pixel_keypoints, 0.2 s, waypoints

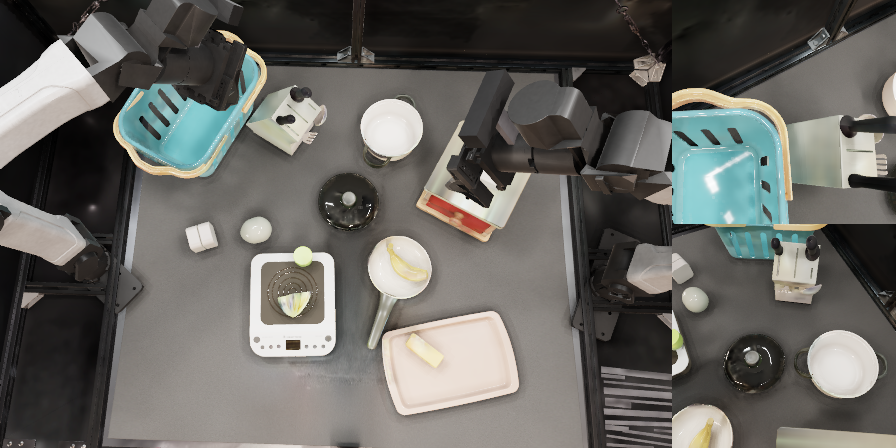R 186 -86 762, -64 -12 76, 43 -88 22, 73. L -181 -207 827, 35 -22 91, 85 49 -20, 44. Camera 956, 0 -24 -97

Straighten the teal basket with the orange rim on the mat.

L348315517402334523372312518
